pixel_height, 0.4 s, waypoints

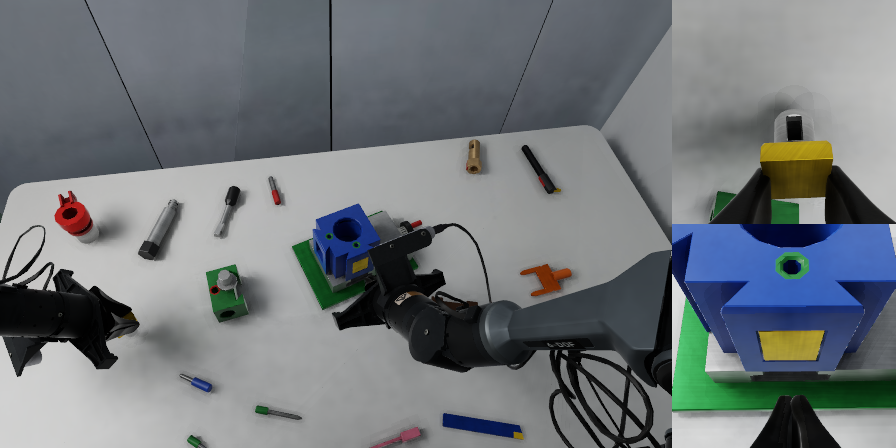R 54 642 317, -28 71 64, 91 0 41, 0. L -313 655 264, 39 87 29, -61 2 79, 26. Camera 710, 0 83 55, 100 0 0

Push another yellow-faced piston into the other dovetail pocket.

R371284068 L123314066502501499474
